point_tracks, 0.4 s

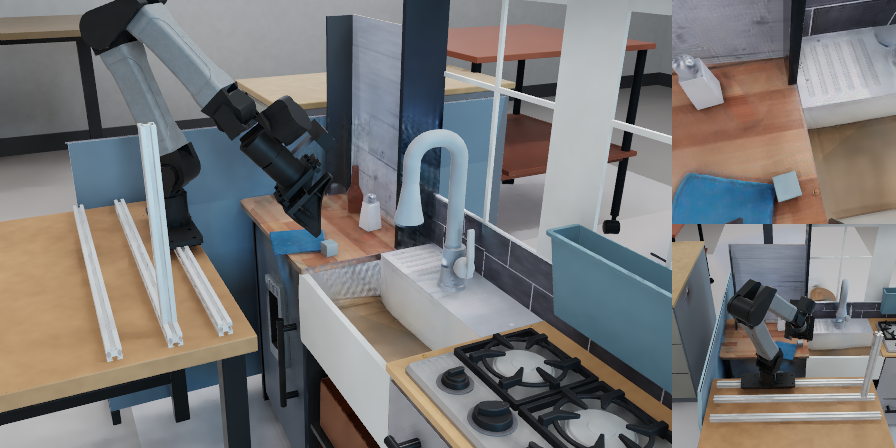R -47 1 1221, 66 61 44, 25 37 -89, 66. Camera 534, 0 -92 -38
0: (263.6, 182.7, 1.169)
1: (305.2, 215.9, 1.260)
2: (315.3, 233.4, 1.183)

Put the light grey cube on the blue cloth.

0: (284.4, 189.9, 1.170)
1: (315.5, 226.3, 1.268)
2: (331.2, 243.6, 1.193)
